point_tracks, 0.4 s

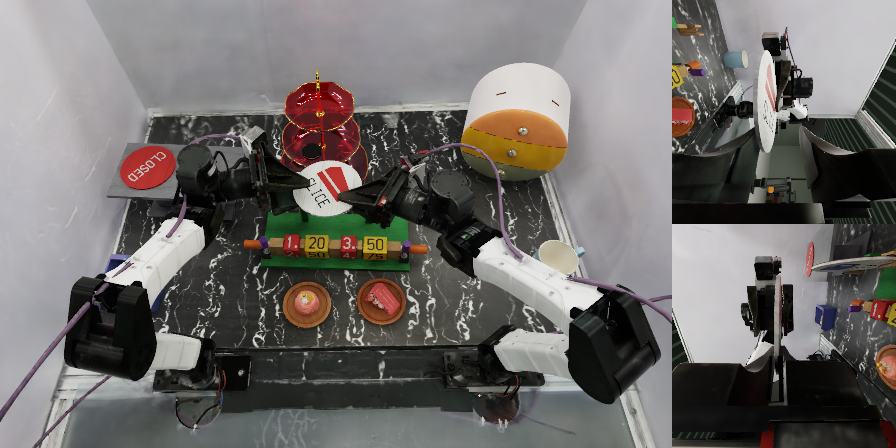R 20 -52 788, -87 -38 32, 7 54 84, 4. L -58 -66 780, 98 -18 8, -3 -52 -85, 45. Camera 940, -2 -51 -86
0: (406.4, 220.6, 0.750)
1: (346.3, 191.9, 0.778)
2: (347.0, 199.5, 0.798)
10: (238.5, 199.3, 0.771)
11: (302.4, 176.7, 0.753)
12: (305.6, 197.9, 0.808)

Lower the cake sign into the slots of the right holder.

0: (407.3, 220.3, 0.745)
1: (347.0, 190.8, 0.771)
2: (347.2, 197.3, 0.788)
10: (228.8, 201.3, 0.770)
11: (292.7, 178.9, 0.752)
12: (296.5, 200.2, 0.808)
